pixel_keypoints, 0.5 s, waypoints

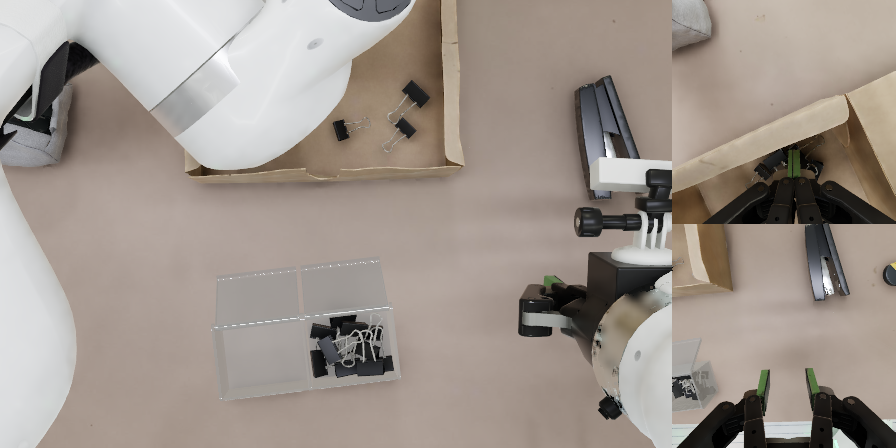R 199 55 677, -1 -14 99, 100 0 1, 36. L -87 -170 777, -30 -8 95, 34 -94 3, 0. Camera 805, 1 -3 -100

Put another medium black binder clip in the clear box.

R796660499711601499773601499 L443193419427202434412236434
